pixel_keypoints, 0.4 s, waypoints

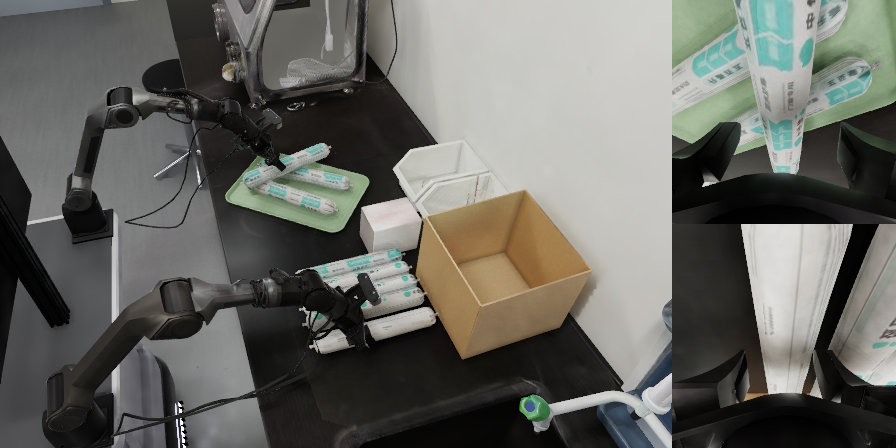R 66 240 1185, 52 47 71, -31 -68 67, 52. L -181 -189 1526, 42 43 80, -56 -58 60, 75. Camera 1039, 0 -71 -70

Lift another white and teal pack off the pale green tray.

R511647488539681509528633497 L421385523436406519451429524
